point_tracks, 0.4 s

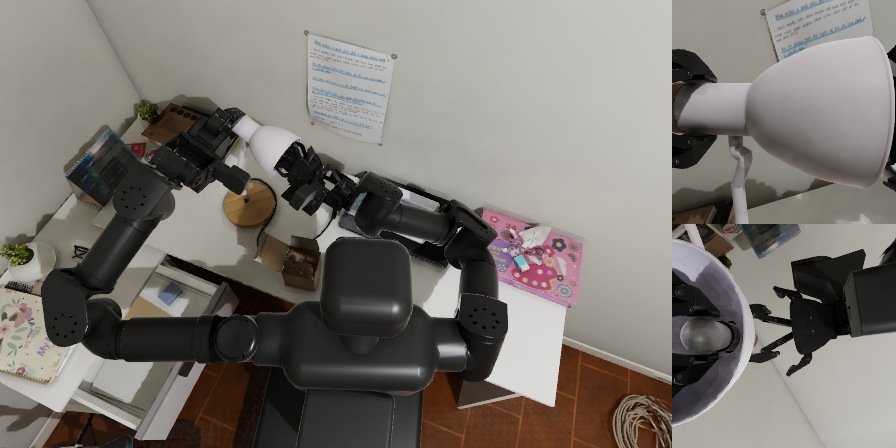R -161 -190 957, -82 -57 0, 46 -66 -59, 33. L -239 -246 954, 39 -61 69, -43 55 72, 50. Camera 1064, 1 -47 -88
0: (310.1, 173.5, 0.958)
1: (265.1, 153.4, 0.973)
2: (273.1, 136.2, 0.942)
10: (204.9, 144.5, 0.871)
11: (232.6, 131.4, 0.979)
12: (239.7, 110.1, 0.929)

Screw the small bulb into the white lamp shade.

0: (310.1, 173.9, 0.959)
1: (264.0, 156.4, 0.978)
2: (273.7, 134.9, 0.939)
10: (204.4, 144.8, 0.871)
11: (232.6, 128.7, 0.972)
12: (237.7, 113.1, 0.936)
